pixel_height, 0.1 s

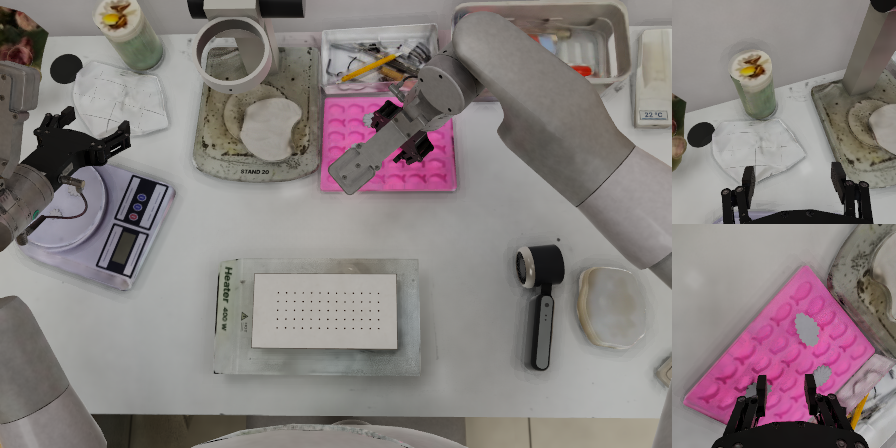R 49 806 314, -24 97 5, -68 -21 70, 35. L -337 722 313, 21 59 78, 96 1 -26, 71. Camera 878, -3 97 24, 100 4 0

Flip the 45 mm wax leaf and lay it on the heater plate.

R374142070501483491499
